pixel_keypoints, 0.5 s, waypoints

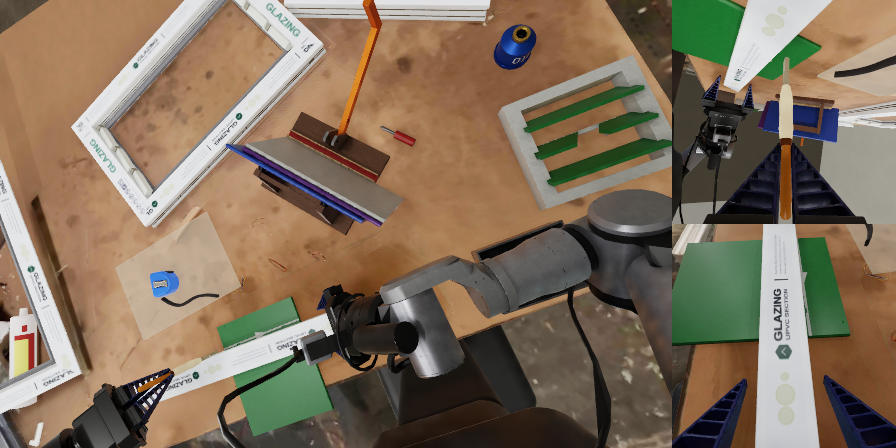R -18 207 669, -49 33 81, -36 -92 15, 78. L -307 276 609, 71 -57 42, -71 -60 37, 11. Camera 692, -22 -8 -97

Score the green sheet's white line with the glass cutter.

R522647512498688513482622511 L267807500330720497335732504
